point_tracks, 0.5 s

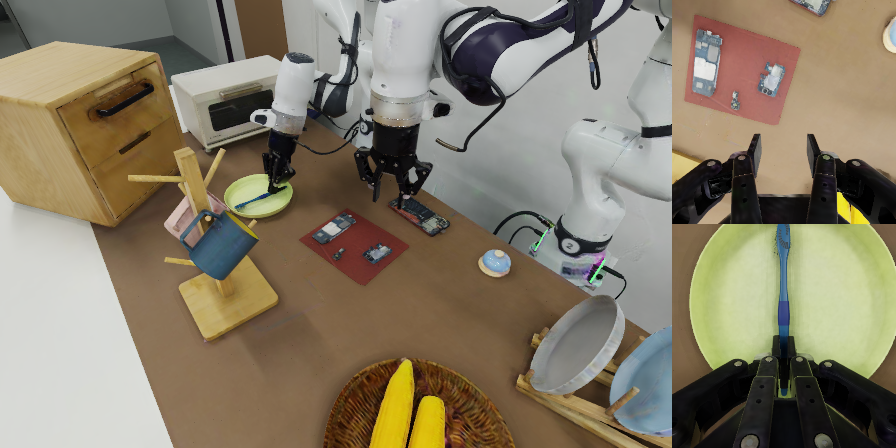R -174 -97 1031, -28 85 45, -63 -52 58, 9. L 100 -47 708, 1 75 66, 89 30 -35, 47. Camera 638, 0 -75 -67
0: (282.1, 148.0, 0.976)
1: (275.6, 191.2, 1.022)
2: (270.2, 186.5, 1.039)
10: (394.5, 142.9, 0.629)
11: (405.1, 204.3, 0.697)
12: (372.3, 194.4, 0.720)

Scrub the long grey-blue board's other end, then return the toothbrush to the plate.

0: (281.8, 148.2, 0.977)
1: (274.4, 190.6, 1.026)
2: (270.6, 187.2, 1.037)
10: (392.2, 143.5, 0.629)
11: (402.9, 204.7, 0.697)
12: (370.2, 194.8, 0.721)
